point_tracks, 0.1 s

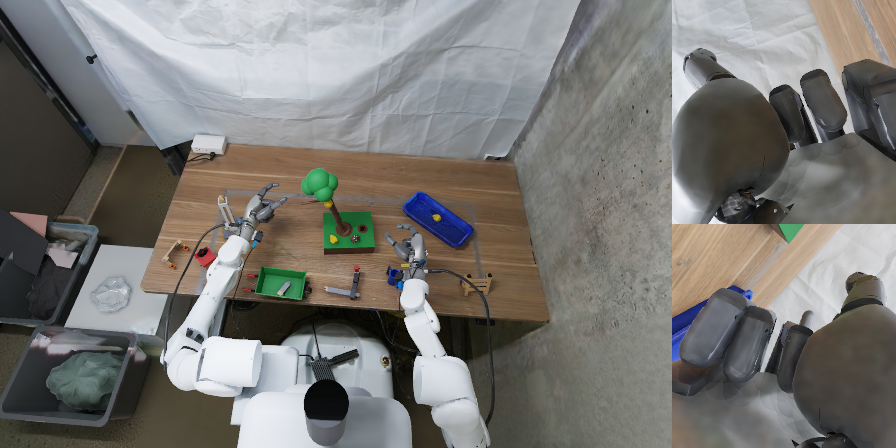R 193 29 1266, -64 -40 66, -76 42 -49, 48, tips -34 -138 236, -31 -196 238, -7 -141 131, 15 -145 126, 32 -145 125. L -192 -103 1340, 92 -34 18, -34 -51 79, 95, tips -60 109 237, -62 219 236, -17 134 146, 1 139 144, 16 149 121. Camera 1299, 2 -51 -86
0: (421.0, 248.1, 1.187)
1: (399.8, 228.2, 1.283)
2: (386.0, 236.8, 1.250)
3: (-0.034, -0.138, 0.236)
4: (-0.031, -0.196, 0.238)
5: (-0.007, -0.141, 0.131)
6: (0.015, -0.145, 0.126)
7: (0.032, -0.145, 0.125)
10: (250.1, 206.3, 1.319)
11: (278.8, 188.3, 1.386)
12: (286.1, 202.8, 1.295)
13: (-0.060, 0.109, 0.237)
14: (-0.062, 0.219, 0.236)
15: (-0.017, 0.134, 0.146)
16: (0.001, 0.139, 0.144)
17: (0.016, 0.149, 0.121)

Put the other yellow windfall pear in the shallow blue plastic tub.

0: (409.0, 247.1, 1.199)
1: (389.4, 229.5, 1.300)
2: (374.9, 238.5, 1.266)
4: (-0.031, -0.195, 0.238)
10: (250.0, 206.2, 1.319)
11: (278.8, 188.3, 1.386)
12: (286.1, 202.7, 1.295)
